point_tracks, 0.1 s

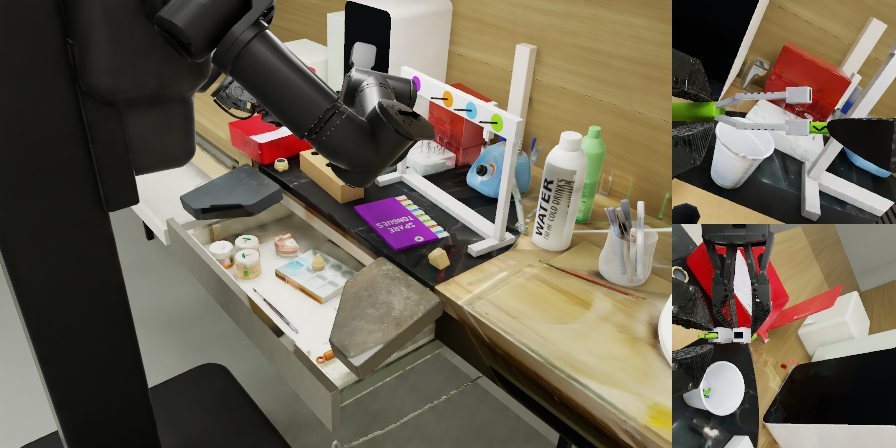R 7 -255 1502, -18 -4 98, 97 16 18, 14. L -25 -265 1621, 89 16 43, -14 99 -8, 18. Camera 737, -1 -85 -52
0: (348.8, 109.2, 1.383)
1: (331.9, 114.9, 1.499)
2: (345.8, 117.7, 1.505)
10: (282.9, 108.8, 1.570)
11: (325.3, 127.3, 1.620)
12: (327.4, 112.9, 1.623)

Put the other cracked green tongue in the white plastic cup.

0: (348.1, 108.5, 1.387)
1: (332.5, 114.5, 1.502)
2: (343.4, 116.7, 1.507)
10: (282.9, 108.8, 1.569)
11: (325.8, 123.9, 1.620)
12: (326.9, 116.3, 1.622)
